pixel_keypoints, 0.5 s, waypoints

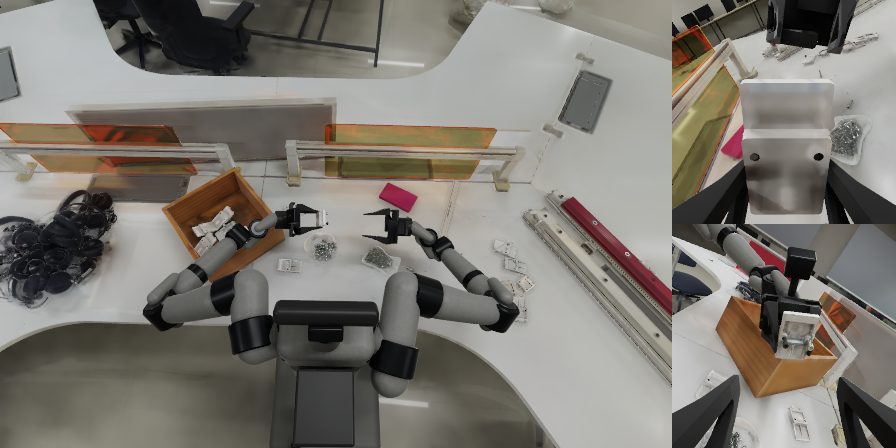R 93 4 1103, -100 -5 -8, 5 -100 -2, 61. L -55 -13 1144, 97 0 23, 3 99 -11, 44. Camera 1229, 2 -48 -88

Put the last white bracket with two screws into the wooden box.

R572506501533525501534481501 L402477482437481527435473526
